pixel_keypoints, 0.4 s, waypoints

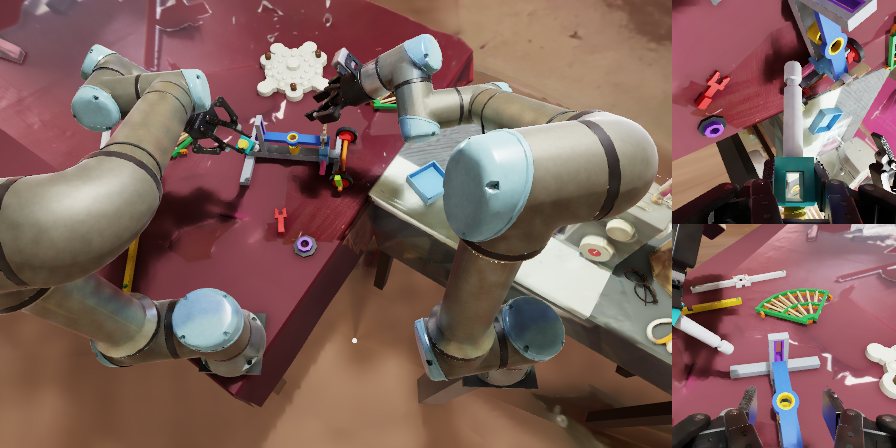R -52 -282 994, -73 13 67, 26 -86 45, 56. L -214 -184 933, 79 38 47, 48 -87 -10, 33. Camera 975, -1 -47 -88

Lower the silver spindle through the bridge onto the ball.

R516301500474342502483311498 L380299551430331538427342528
